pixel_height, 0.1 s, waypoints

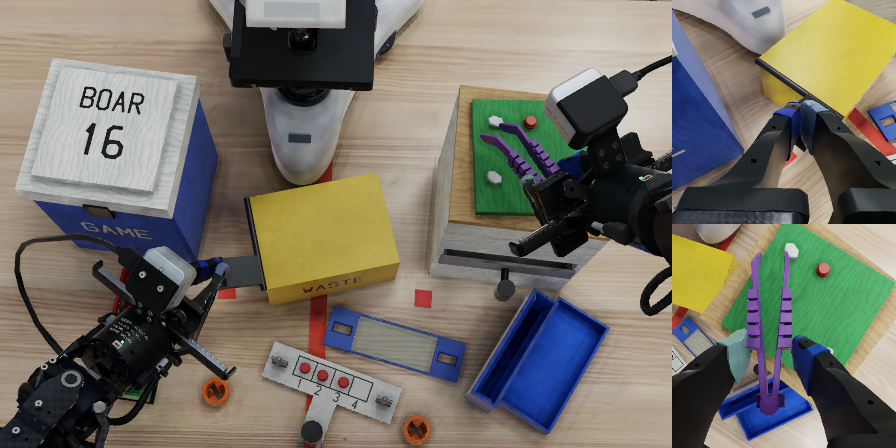R 178 658 269, -31 80 51, 86 1 51, 27. L -115 790 230, 56 42 71, 79 0 -62, 0. Camera 903, 0 94 33, 100 0 0

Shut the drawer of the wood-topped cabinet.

R577166246501503500498 L219269113500500500500
